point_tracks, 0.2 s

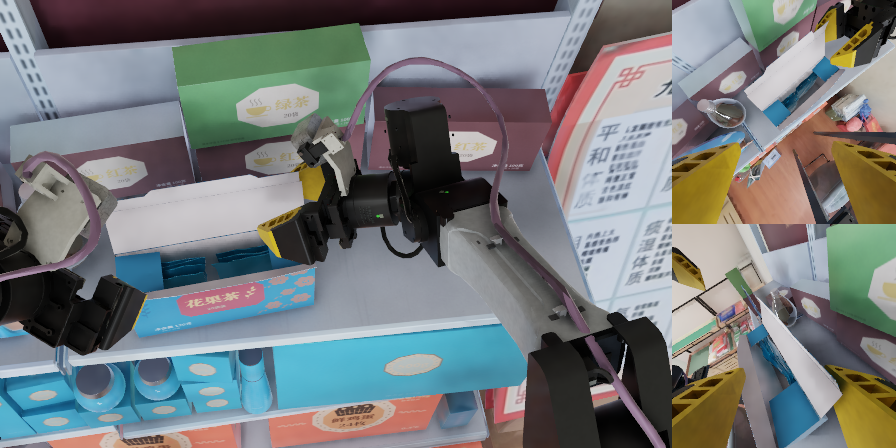R -63 -17 807, -95 7 32, 21 -60 77, 80. L -232 45 668, 27 -4 96, 87 44 -22, 92. Camera 856, 4 -51 -86
0: (383.4, 199.7, 0.769)
1: (266.5, 235.8, 0.769)
2: (291.1, 183.4, 0.846)
10: (-9.7, 289.9, 0.552)
11: (133.6, 301.1, 0.656)
12: (37.6, 246.1, 0.680)

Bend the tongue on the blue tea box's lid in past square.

0: (383.4, 199.8, 0.769)
1: (266.5, 235.8, 0.769)
2: (291.1, 183.4, 0.846)
10: (4.2, 274.1, 0.564)
11: (140.5, 282.0, 0.668)
12: (53.9, 232.3, 0.691)
